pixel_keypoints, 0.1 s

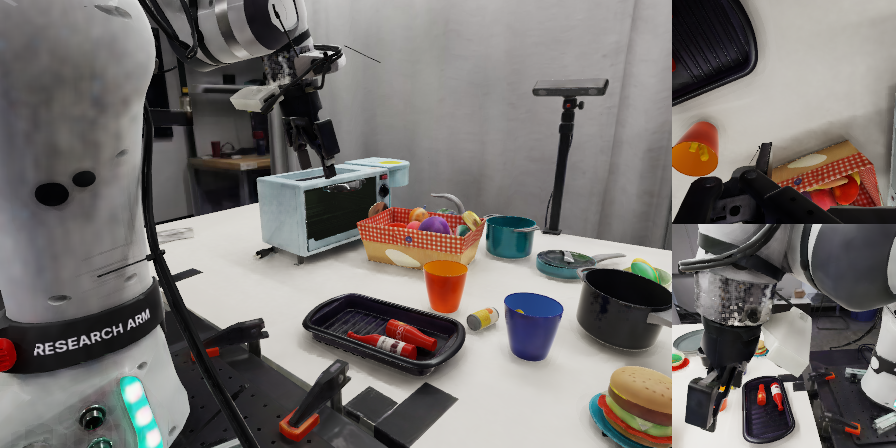R -33 -94 753, 22 87 45, -53 -28 80, 88. Camera 360, -4 -96 -27

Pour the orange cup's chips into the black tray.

R476356500513455490488440500
